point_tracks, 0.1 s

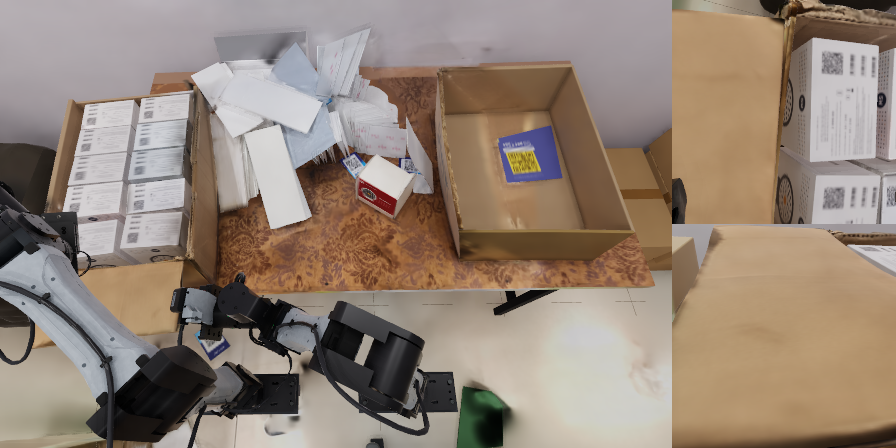R -317 177 721, -98 4 19, 3 -93 36, 0. L -471 66 627, -43 20 88, -18 -97 13, 97. Camera 881, -1 -41 -91
0: (232.4, 313.1, 0.697)
1: (175.7, 317.9, 0.717)
2: (177.6, 307.6, 0.724)
10: (44.5, 253.2, 0.521)
11: (61.1, 228.9, 0.635)
12: (66.4, 296.0, 0.619)

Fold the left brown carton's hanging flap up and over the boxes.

0: (221.0, 312.8, 0.634)
1: (162.4, 313.6, 0.663)
2: (165.4, 302.6, 0.670)
10: (40.5, 283.6, 0.467)
11: (38.6, 235.1, 0.558)
12: (53.6, 309.1, 0.570)
